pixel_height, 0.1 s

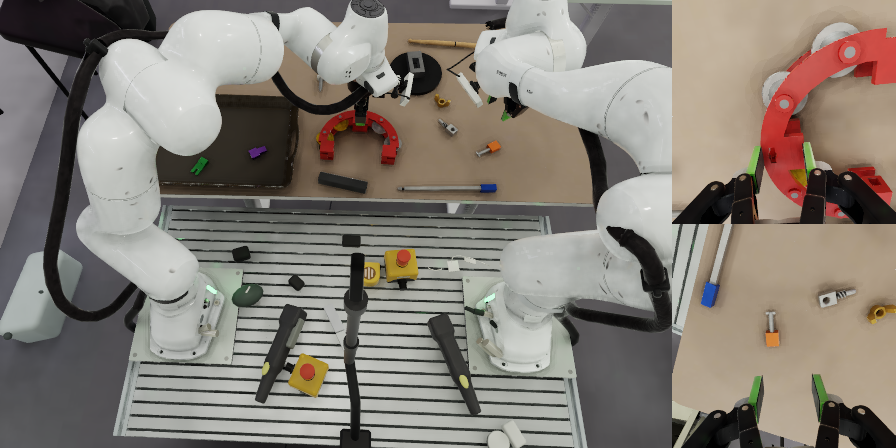R 379 922 710, 8 100 4, -47 0 89, 53. L 56 1020 764, 0 100 -1, -9 0 -100, 43. Camera 1073, -1 91 41, 100 1 0

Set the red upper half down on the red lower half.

R500108151 L361116050500500500460
